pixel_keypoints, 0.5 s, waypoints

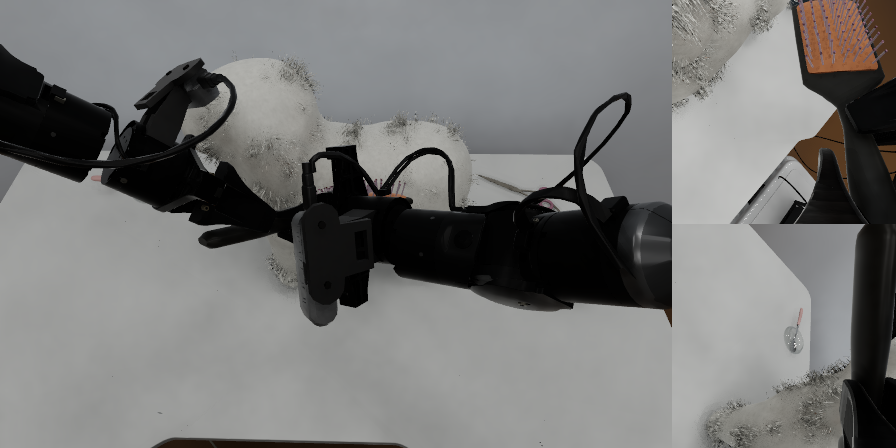R -45 -1 475, -78 -6 62, -9 -98 -20, 13. L -83 -11 453, 71 38 59, 58 15 -80, 50. Camera 708, -1 -62 -79

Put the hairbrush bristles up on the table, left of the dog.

R558486486458498495453471495 L300395518435503504401487513
